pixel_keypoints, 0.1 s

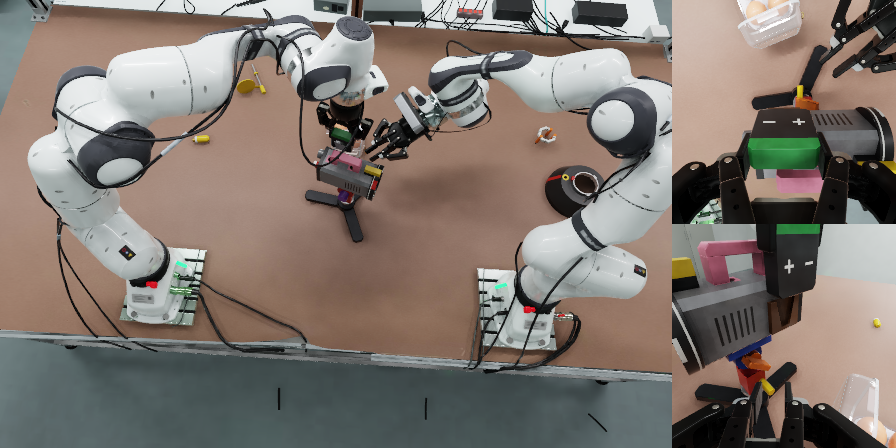R 103 -201 1264, -81 52 27, -43 -84 32, 26. L 17 -225 1138, -5 40 91, 92 37 -12, 59. Camera 1276, 1 -36 -93

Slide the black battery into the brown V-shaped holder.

R571361500539406500532387500 L512323504514374504501366500
